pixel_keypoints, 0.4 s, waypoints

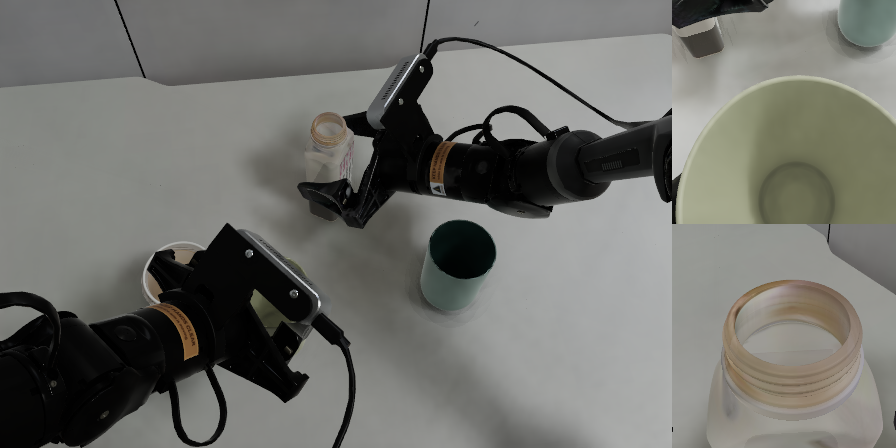R -5 -77 721, -82 -15 56, 45 -77 45, 95. L -57 71 575, 46 -9 89, 73 60 -32, 68. Camera 704, 0 -48 -88

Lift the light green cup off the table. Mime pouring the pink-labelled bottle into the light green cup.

R589416501473454505517349501 L349666500470662502406575499
